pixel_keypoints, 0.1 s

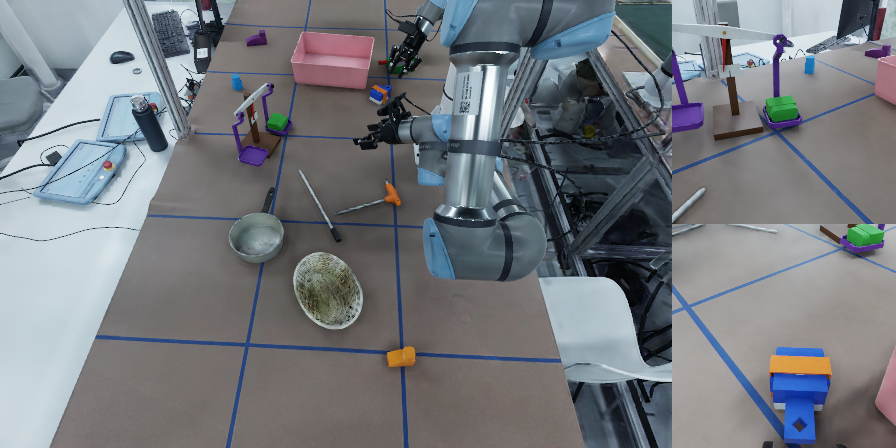R 243 -612 1614, -49 83 27, -73 -55 40, 45. L 85 -289 1286, -69 -10 72, 59 -65 48, 78. Camera 1015, 0 -59 -81

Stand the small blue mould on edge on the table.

R570249506562296505547284508 L555363500533356498518379502
